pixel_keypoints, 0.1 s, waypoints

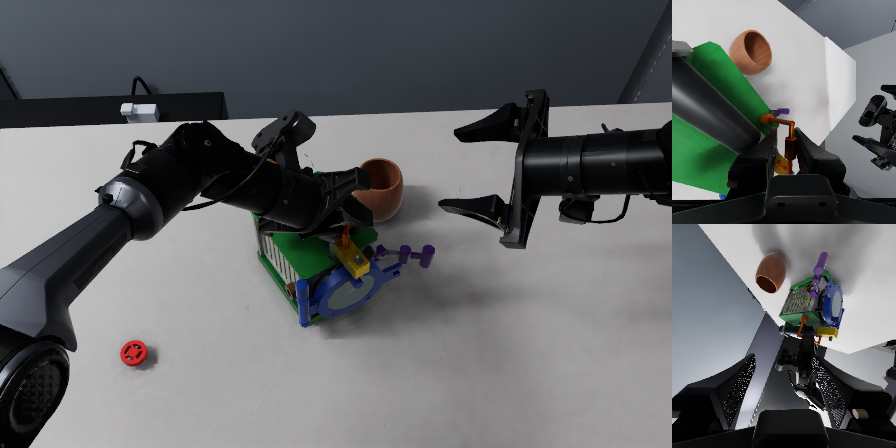R 135 -58 625, -77 -3 63, -24 94 -25, 76. L 21 -5 688, 72 24 65, 69 -31 -65, 21. Camera 719, 0 -59 -81

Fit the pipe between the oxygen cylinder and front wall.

R741412500633360500618482500 L410428461508468466485482463
